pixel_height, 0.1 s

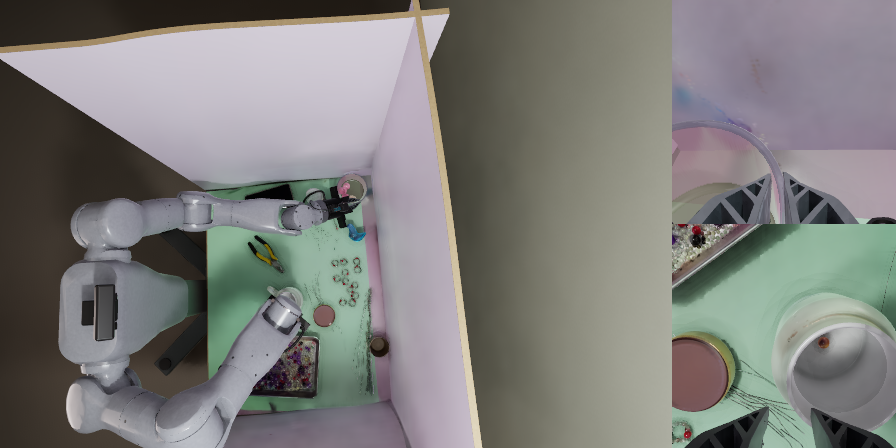R -145 1256 -104, 0 100 1, -80 0 60, 18. L 63 1372 257, 78 53 32, 25 21 -95, 5. Camera 1418, -1 99 13, 100 1 0

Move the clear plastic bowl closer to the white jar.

R292310162500500500499 L357202047500500500495
